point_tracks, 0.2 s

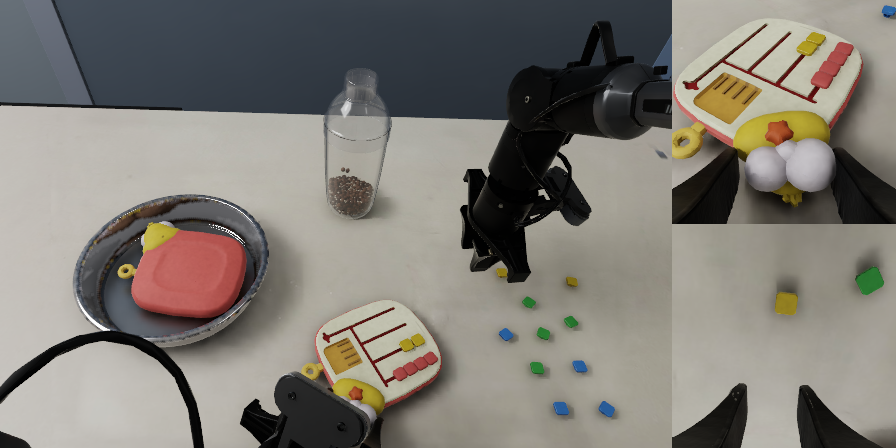R 186 41 604, -9 64 76, 13 77 -63, 28. L 14 202 478, 41 -16 90, 86 40 -32, 54. Camera 509, 4 -68 -73
0: (510.6, 192.3, 0.512)
1: (470.3, 240.6, 0.619)
2: (481.8, 269.8, 0.589)
10: (291.8, 495.5, 0.370)
11: (380.3, 435.0, 0.466)
12: (318.9, 397.4, 0.490)

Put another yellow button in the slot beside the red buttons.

0: (530.1, 194.6, 0.522)
1: (490.6, 245.1, 0.627)
2: (503.4, 273.5, 0.594)
10: (291.8, 495.3, 0.370)
11: (362.8, 424.2, 0.472)
12: (335.3, 407.4, 0.483)
